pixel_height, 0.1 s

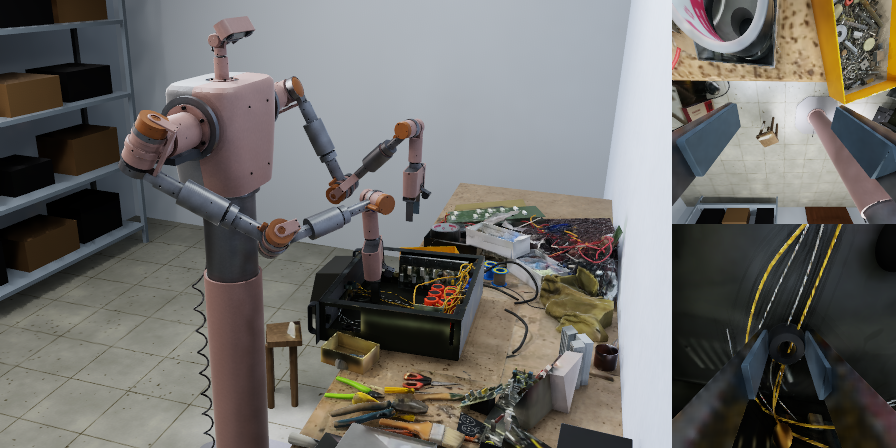R 115 859 1759, 9 100 -2, -14 0 -99, 31. L 253 740 2124, -1 100 -2, -35 -2 -94, 78. Camera 879, 0 34 94, 100 0 0

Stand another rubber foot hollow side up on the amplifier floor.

R375287046500500500488 L413214139
